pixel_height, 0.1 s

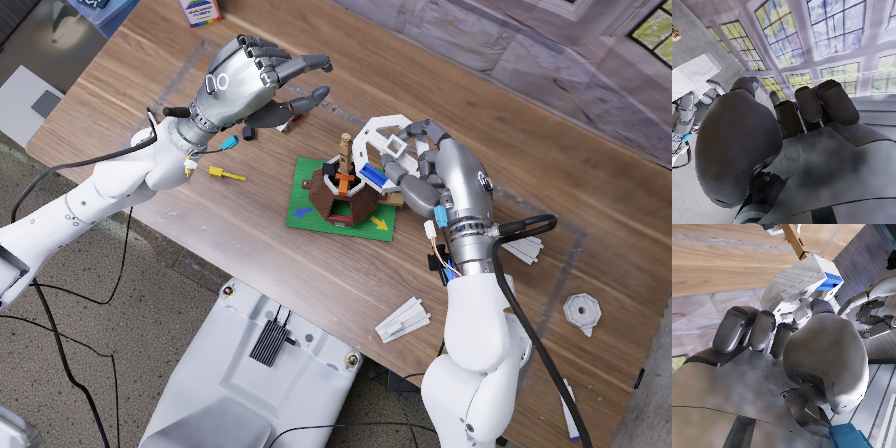R 84 569 242, -64 59 50, -61 1 -80, 23, tips -35 -150 236, -34 -183 238, -13 -152 139, 9 -147 136, 26 -157 126. L -15 528 328, 90 26 36, 12 -92 36, 24, tips -35 142 237, -34 174 237, -12 143 142, 9 141 144, 23 151 131. Camera 956, 0 97 23, 100 0 0

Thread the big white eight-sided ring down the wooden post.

R381139391498495498477i500500500 L325079428500500500499t500500500i500499500
